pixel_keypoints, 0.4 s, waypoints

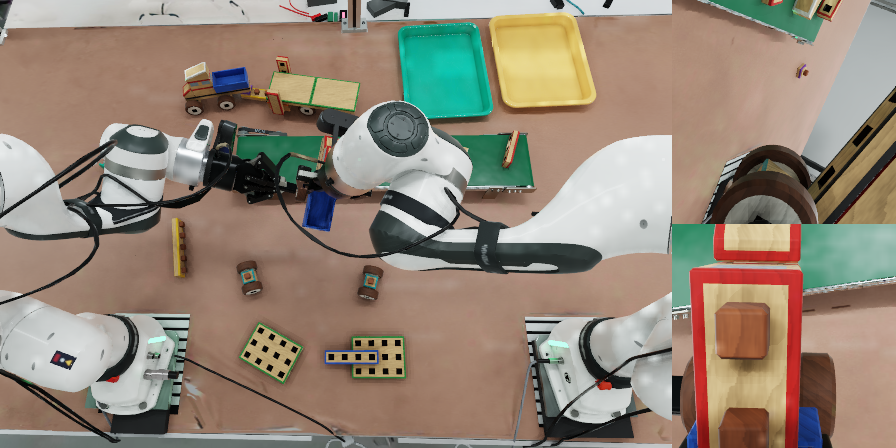R -25 -64 787, -28 12 95, 95 20 25, 53. L -95 -76 837, 95 22 24, 33 -64 -69, 0. Camera 1024, -4 -31 -95

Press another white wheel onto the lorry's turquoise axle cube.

R503430497478447503494452491 L403426502461440501459450501
